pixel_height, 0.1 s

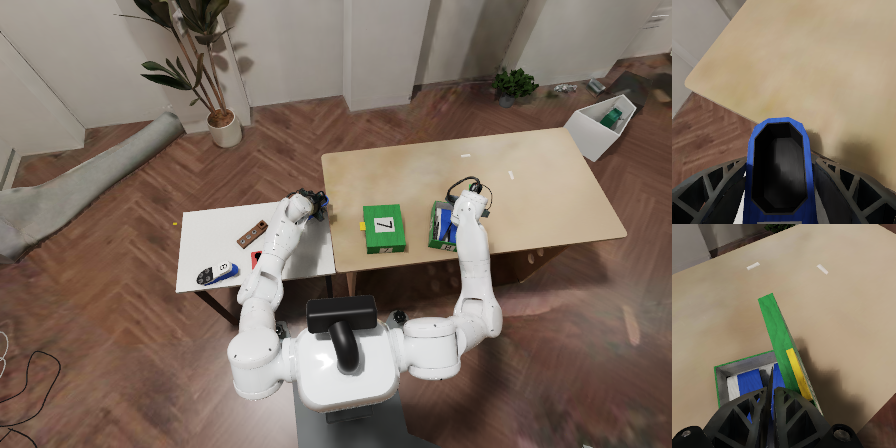R 444 1099 678, 29 78 55, 88 1 -48, 0. L -93 1251 784, 31 75 58, 57 34 -75, 46. Camera 1316, -2 88 48, 100 2 0

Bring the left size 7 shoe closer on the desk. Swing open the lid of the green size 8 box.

R478203227497501501500 L321202068500500499455
